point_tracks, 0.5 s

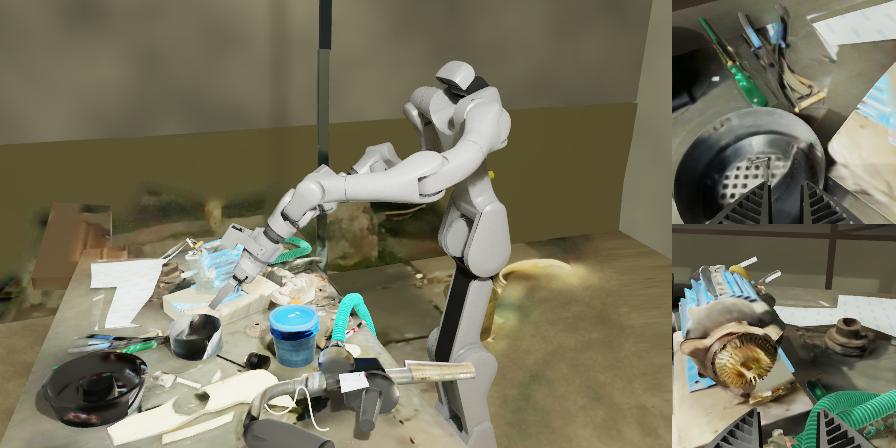R -150 -2 1963, -81 56 -15, -38 -32 87, 36. L -311 203 1628, -63 72 28, 12 -27 95, 18. Camera 870, 0 -94 -34
0: (319.5, 202.1, 1.981)
1: (290.8, 226.4, 1.939)
2: (285.3, 220.7, 1.988)
10: (243.1, 269.9, 1.594)
11: (217.8, 299.5, 1.646)
12: (213.4, 305.4, 1.610)

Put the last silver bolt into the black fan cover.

0: (319.5, 202.1, 1.981)
1: (290.9, 226.4, 1.939)
2: (285.3, 220.7, 1.988)
10: (281.8, 234.0, 1.598)
11: (270.6, 270.9, 1.662)
12: (261.0, 275.2, 1.621)
